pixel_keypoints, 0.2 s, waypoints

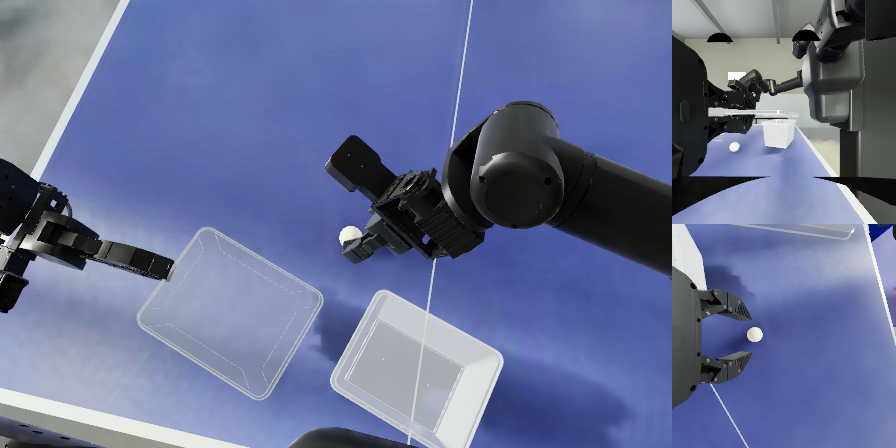R 45 11 712, -28 13 95, 60 -75 28, 64. L -231 59 590, 96 25 -9, 0 36 93, 9. Camera 752, 0 -35 -94

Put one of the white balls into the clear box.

R558494500511542499543479501 L246533500330570494325563508
